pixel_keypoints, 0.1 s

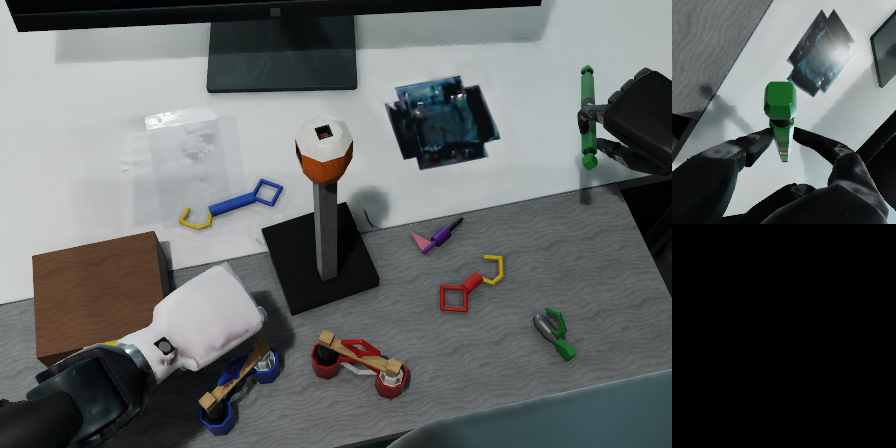R 294 -102 843, -27 -4 96, -70 -68 -22, 13, tips 3 92 172, 5 131 183, -7 91 119, -27 92 121, -46 95 119. L -108 114 803, 6 24 97, 85 -52 8, 0, tips 14 113 161, 16 140 167, 22 103 108, 41 105 108, 58 110 104. Camera 868, 0 -48 -88

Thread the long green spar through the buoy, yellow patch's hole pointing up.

R839325478755368470746345474i500500500 L379634500t500499500i500499500
